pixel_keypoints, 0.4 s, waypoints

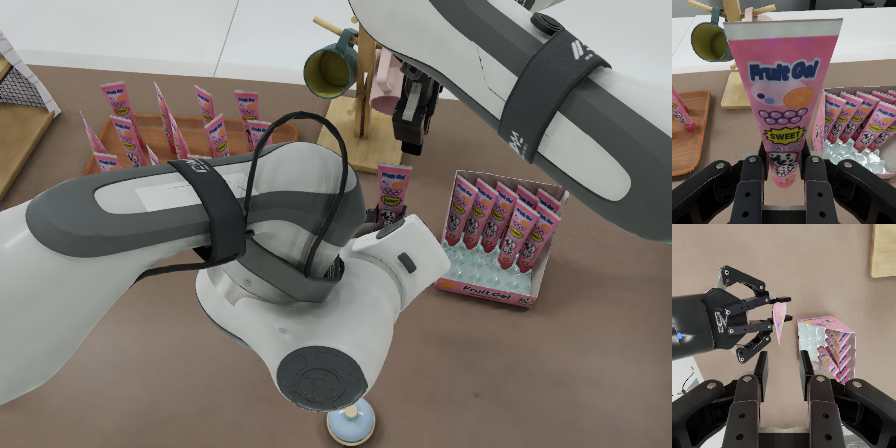R 86 -97 650, 0 58 82, 34 -77 54, 30. L 70 -13 775, 24 -39 89, 96 22 -16, 27. Camera 851, -1 -57 -82

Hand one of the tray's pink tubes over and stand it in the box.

R593230500574389502585345498 L546532480575475483559470478
